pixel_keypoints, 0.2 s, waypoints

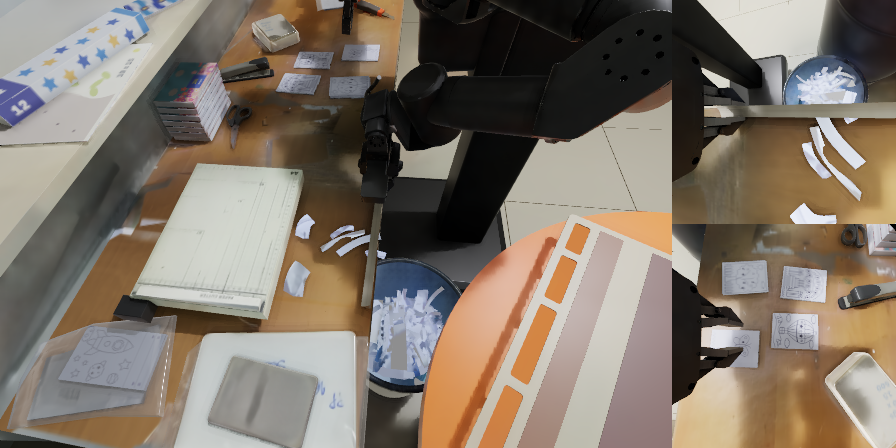R 35 -616 1040, -5 63 78, 14 -76 63, 34. L 103 -91 771, 13 44 89, -98 -8 18, 17. Camera 620, -7 -55 -83

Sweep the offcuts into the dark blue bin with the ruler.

R514142500510213497512200503 L537387487532436488545437490
